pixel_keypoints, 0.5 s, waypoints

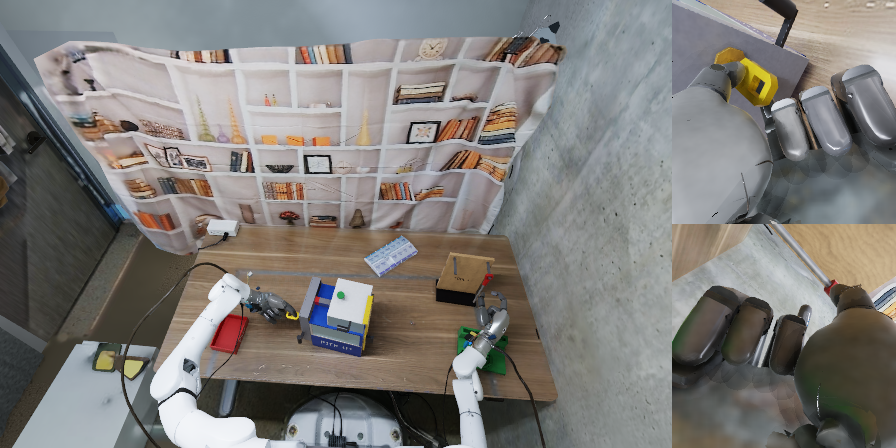R 558 258 1284, -7 -70 71, -100 6 -4, 26, tips -54 -138 237, -51 -172 236, -21 -135 138, -1 -137 134, 13 -143 127. L -143 332 1268, 82 54 -18, -11 47 88, 7, tips -56 158 213, -58 173 213, -33 154 123, -15 157 118, 1 164 112. Camera 1343, -1 -64 -77

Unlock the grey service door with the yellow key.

R664649500658604500644605500t500500500i500500500 L437609508461642507462631491t492487506i494513505
